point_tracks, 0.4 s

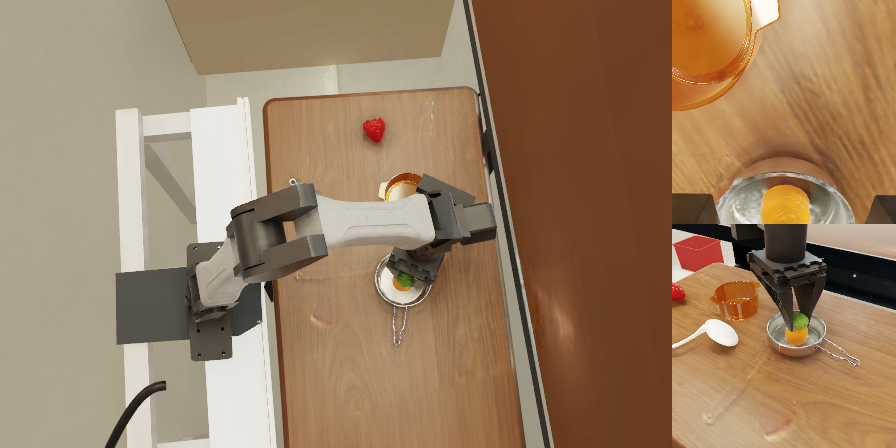R 115 91 1272, -2 23 97, 90 42 -8, 25. Camera 1298, 0 -23 -97
0: (413.1, 265.8, 1.155)
1: (392.7, 272.8, 1.273)
2: (417.2, 284.2, 1.270)

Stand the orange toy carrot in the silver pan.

0: (413.0, 265.8, 1.155)
1: (386.1, 269.6, 1.275)
2: (423.7, 287.2, 1.269)
